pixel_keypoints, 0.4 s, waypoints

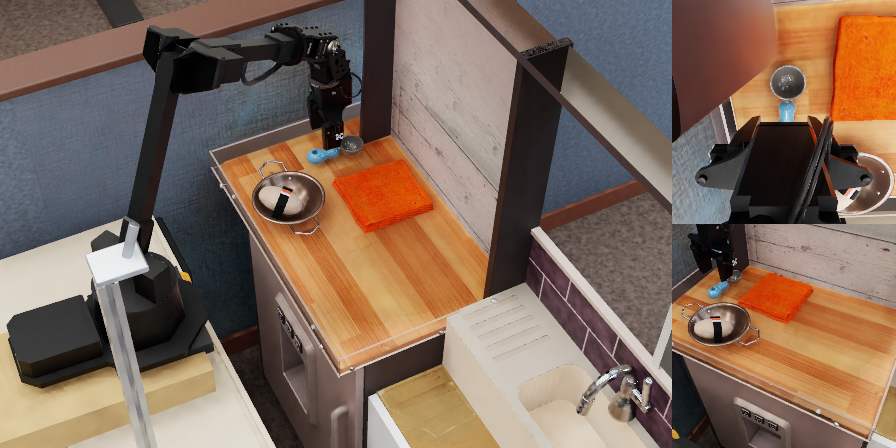R -15 -133 1542, 0 67 74, 37 69 -63, 44. Camera 1079, -1 -69 -72

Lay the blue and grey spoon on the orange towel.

R488295517482370515497409517
